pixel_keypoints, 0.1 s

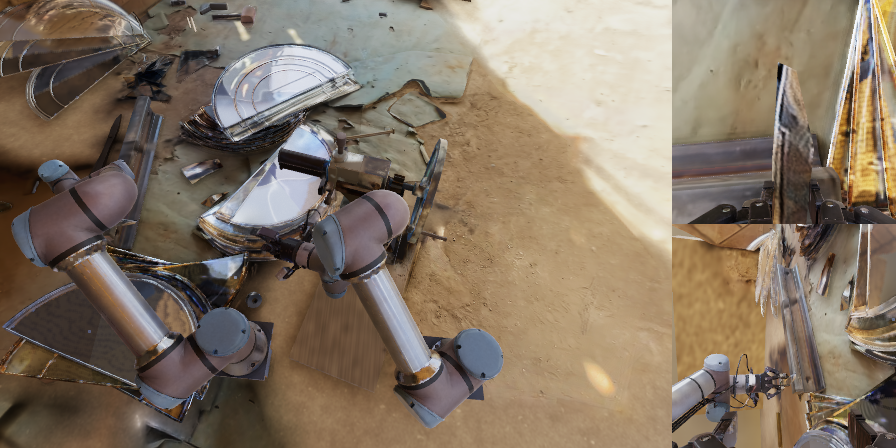R -258 49 1156, -89 -24 39, 19 58 80, 88. L -883 -13 1367, -2 50 87, -3 87 -50, 30. Camera 1357, 2 -50 -87

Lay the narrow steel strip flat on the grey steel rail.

R452537500416510504426535497 L256474511273502515274495505
